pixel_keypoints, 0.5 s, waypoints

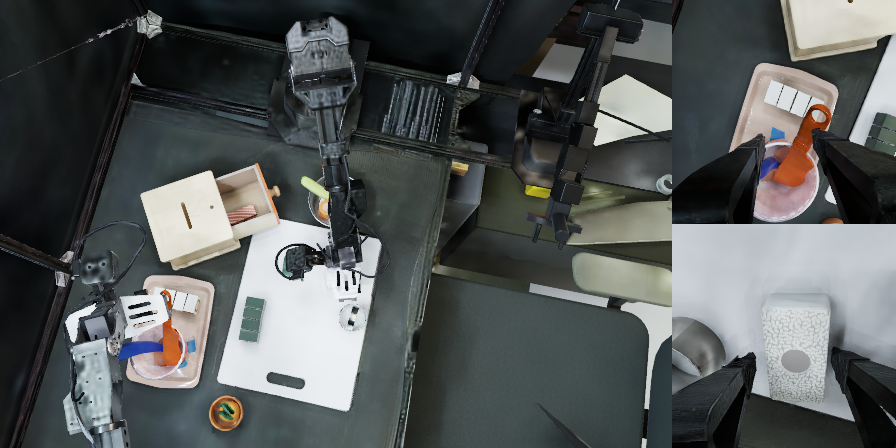R 22 114 1271, 1 42 91, -6 -91 42, 48. L -344 131 1029, -9 -21 97, 97 -22 4, 29. Camera 1286, 1 -25 -97

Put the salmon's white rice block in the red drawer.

R511549504510594508509564501 L277657492312610493281620492
